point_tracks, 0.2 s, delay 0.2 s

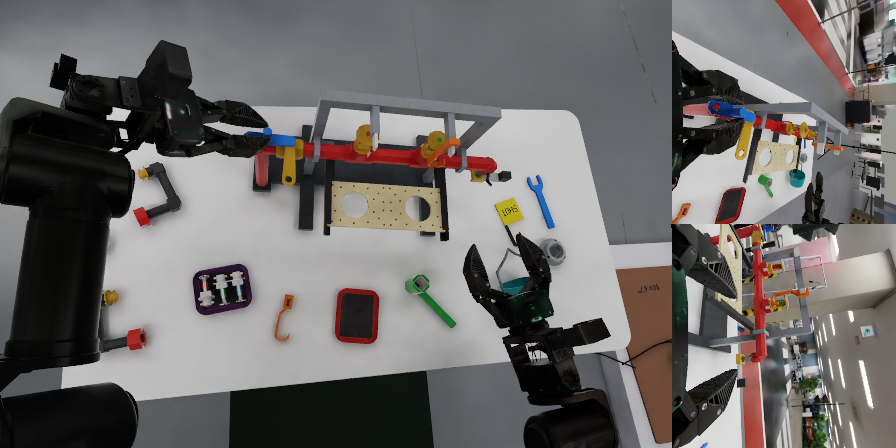R 274 12 725, -26 -94 23, 92 -17 35, 95. L -117 -146 660, 72 -5 69, 26 94 -20, 21. Camera 850, 16 -25 -95
0: (516.5, 297.2, 0.697)
1: (465.2, 236.5, 0.705)
2: (516.7, 225.0, 0.745)
10: (190.6, 124.3, 0.577)
11: (265.7, 144.7, 0.655)
12: (259.9, 121.5, 0.664)

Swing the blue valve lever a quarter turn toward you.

10: (201.7, 146.9, 0.576)
11: (273.8, 152.9, 0.660)
12: (263.3, 131.3, 0.666)
